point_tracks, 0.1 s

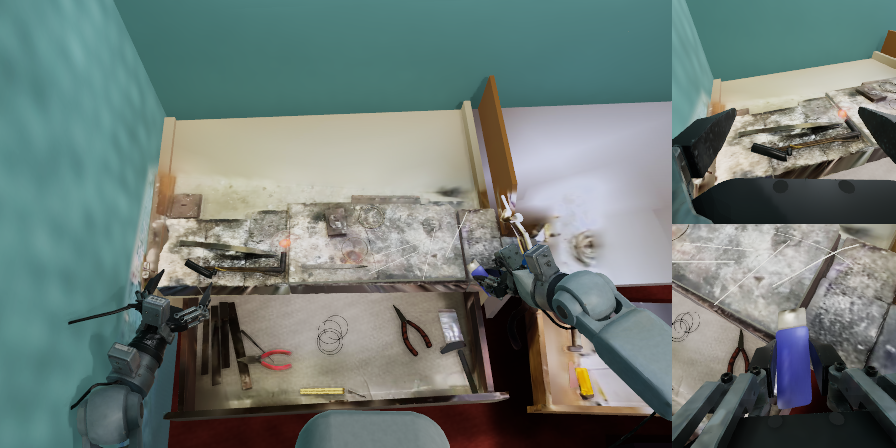R 322 112 1222, -36 -5 93, 84 -47 29, 29. L -295 104 1099, 26 -72 64, 96 24 -12, 101. Camera 1190, -1 -45 -89
0: (517.0, 282.7, 1.110)
1: (472.7, 280.0, 1.215)
2: (489.5, 269.1, 1.229)
10: (160.3, 326.4, 1.021)
11: (216.7, 283.5, 1.091)
12: (160.0, 268.4, 1.106)

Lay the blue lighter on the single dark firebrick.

0: (518.7, 274.0, 1.123)
1: (482.5, 266.7, 1.235)
2: (489.8, 263.3, 1.240)
